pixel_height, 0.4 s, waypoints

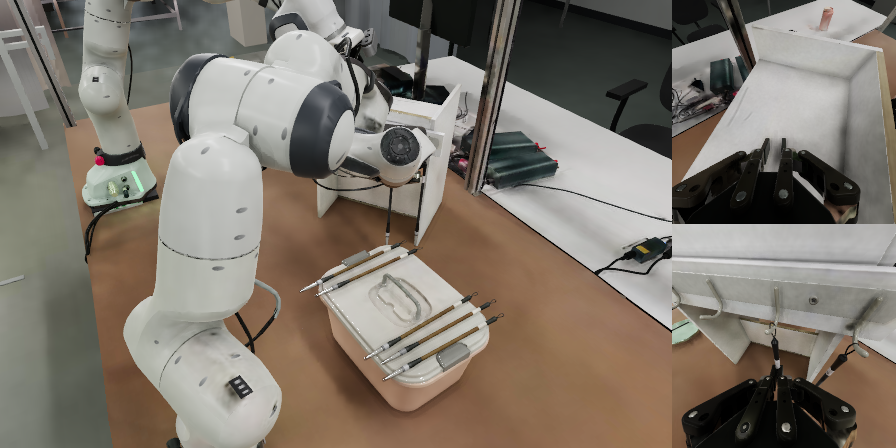R 137 646 1001, 8 67 74, 99 1 -12, 6. L 98 544 1215, 51 86 -7, -12 -1 -99, 23. Camera 878, 0 62 79, 100 1 0

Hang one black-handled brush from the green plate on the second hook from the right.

R393181230500500500494 L371115305500500503499
